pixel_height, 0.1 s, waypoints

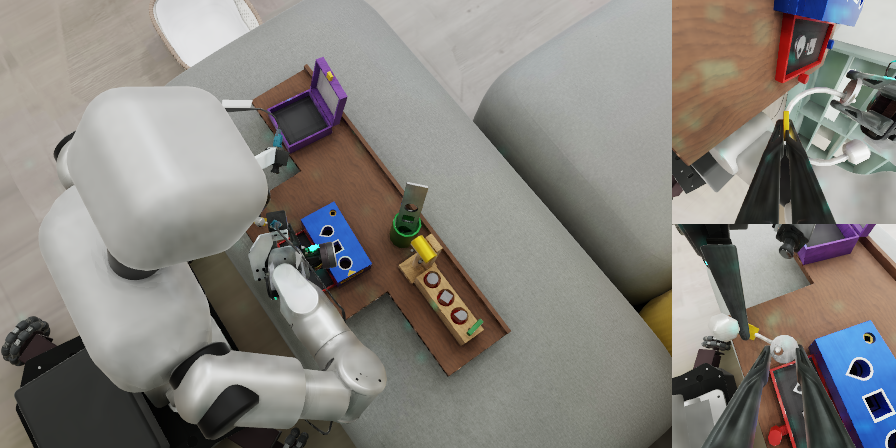R -91 1021 316, -13 61 78, 98 -3 18, 20. L -136 1051 347, 35 54 -77, 43 -82 -38, 4. Camera 1145, 0 95 30, 100 0 0

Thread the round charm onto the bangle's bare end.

R283230124501501500480 L259218095500500500496
